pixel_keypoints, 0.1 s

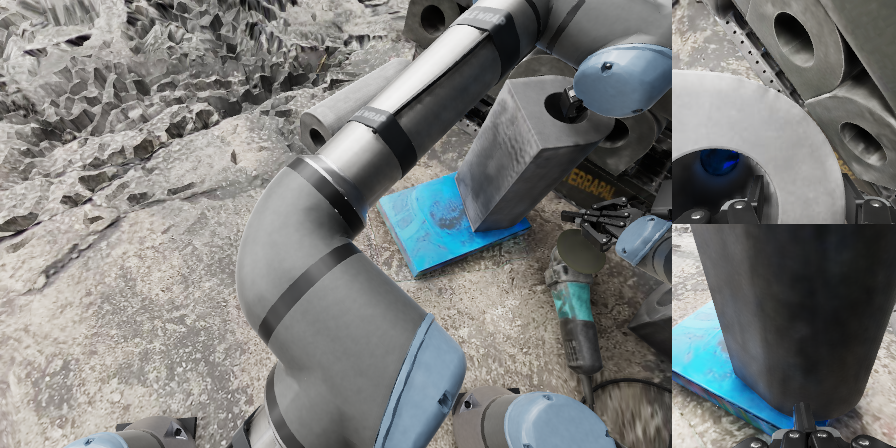R 468 -15 717, -67 -20 72, 62 -69 38, 1. L 432 -193 605, 22 18 96, 95 -24 -18, 54. Camera 755, 4 -45 -89

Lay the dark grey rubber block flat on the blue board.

R807508500728496498733482502 L779265482757321488734332479
